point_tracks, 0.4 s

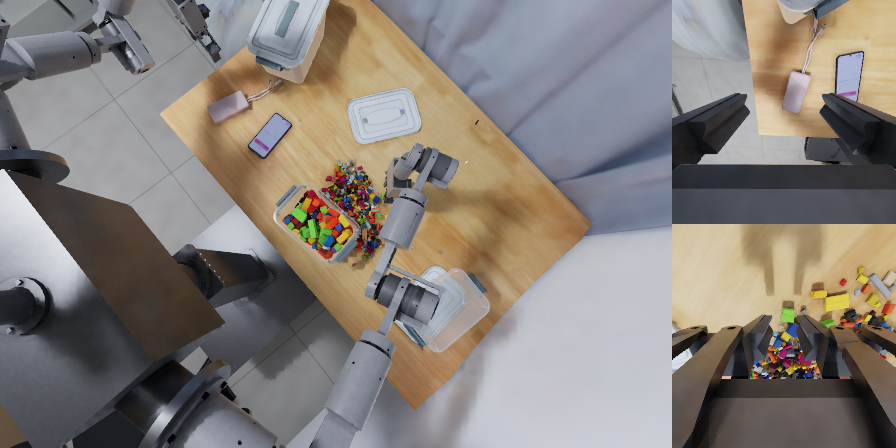R 171 -110 1051, -1 13 99, -6 99 -13, 29. L -373 -506 909, -4 10 99, 67 74 -5, 74. Camera 1100, 1 -13 -99
0: (394.3, 181.7, 0.932)
1: (387.5, 184.0, 1.054)
2: (386.9, 198.2, 1.048)
10: (189.2, 17.0, 0.790)
11: (217.5, 60.0, 0.907)
12: (196.1, 36.8, 0.911)

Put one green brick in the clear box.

0: (393.3, 182.3, 0.945)
1: (387.0, 183.8, 1.067)
2: (386.1, 198.6, 1.061)
